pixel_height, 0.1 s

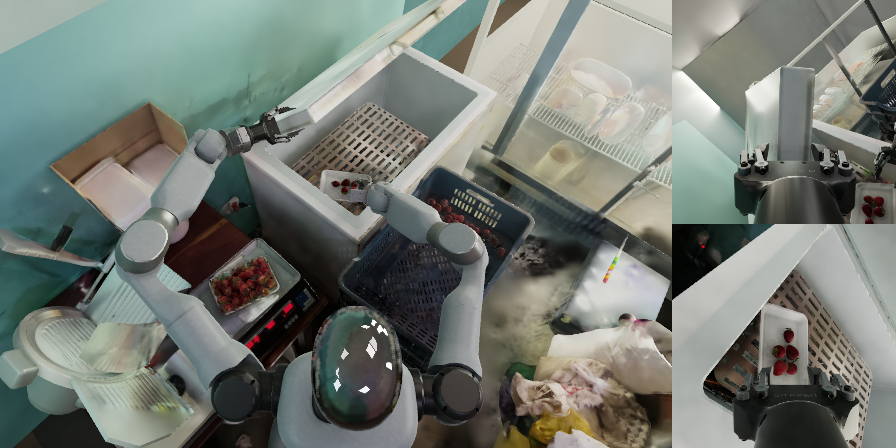R 99 1287 915, -24 72 65, 9 -65 76, 49. L -94 905 901, 78 19 59, 35 64 -68, 62. Camera 1449, 2 86 51, 100 -2 0

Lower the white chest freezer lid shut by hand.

R356187183502500500501 L298119543500500500501
